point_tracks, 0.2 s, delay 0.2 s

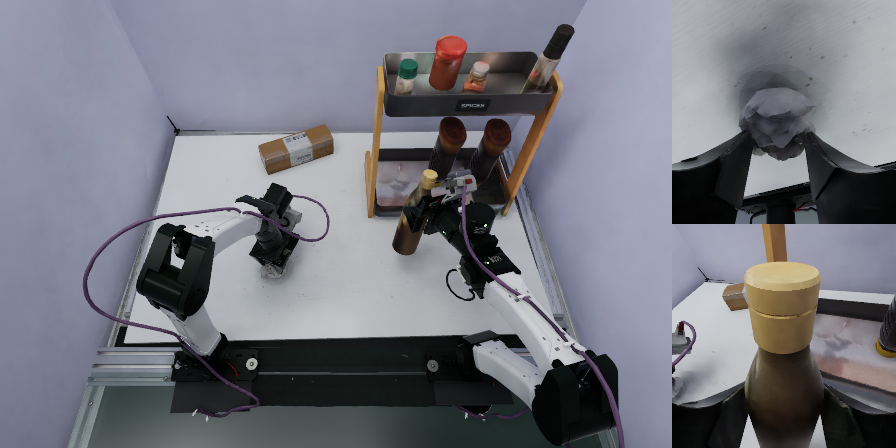R 193 -46 883, -44 -66 62, 89 -24 38, 58. L -168 110 1006, 10 43 90, 90 34 -26, 49. Camera 949, 0 -51 -86
0: (448.3, 239.1, 0.810)
1: (403.3, 208.5, 0.869)
2: (430.0, 201.3, 0.898)
10: (262.0, 248.5, 0.898)
11: (285.3, 269.4, 0.997)
12: (263.4, 260.1, 1.015)

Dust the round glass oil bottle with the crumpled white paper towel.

0: (456.3, 230.5, 0.808)
1: (421.7, 192.3, 0.863)
2: (435.9, 188.0, 0.873)
10: (259.3, 246.7, 0.903)
11: (274.6, 262.7, 1.011)
12: (266.1, 259.3, 1.017)
